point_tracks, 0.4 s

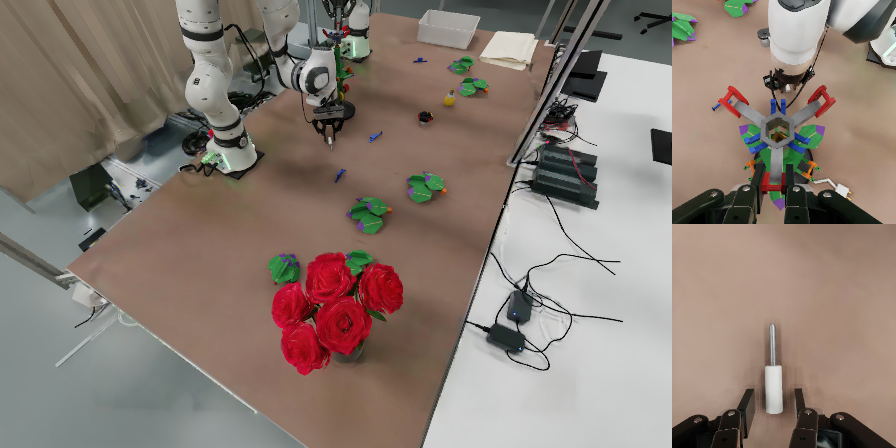R -28 -374 1338, 5 70 71, -99 14 -6, 38. L 9 -791 1229, -4 92 40, -99 -9 10, 19. Camera 866, -3 -60 -80
0: (327.5, 111.3, 1.253)
1: (336.1, 137.1, 1.340)
2: (322.9, 138.7, 1.337)
10: (339.8, -11.0, 1.181)
11: (333.5, 25.6, 1.231)
12: (343.2, 25.8, 1.227)

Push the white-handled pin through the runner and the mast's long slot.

0: (327.8, 111.7, 1.254)
1: (336.2, 137.4, 1.341)
2: (323.0, 139.0, 1.338)
10: (339.8, -11.0, 1.181)
11: (335.7, 25.7, 1.230)
12: (340.8, 25.8, 1.228)
